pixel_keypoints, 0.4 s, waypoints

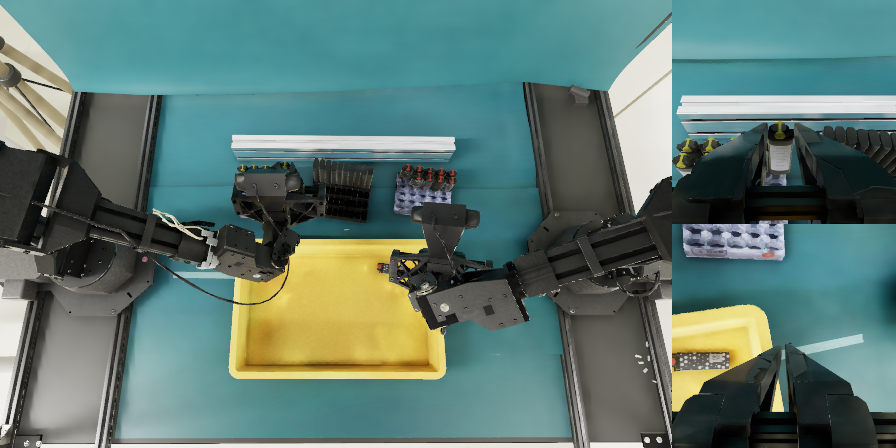R 186 57 701, 29 -23 93, 96 10 -28, 2. L -92 -102 728, 4 -79 61, 100 2 -4, 19. Camera 806, 1 -29 -96

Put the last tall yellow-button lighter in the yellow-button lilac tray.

R571580539574543532583546535 L440498522456421520442420519
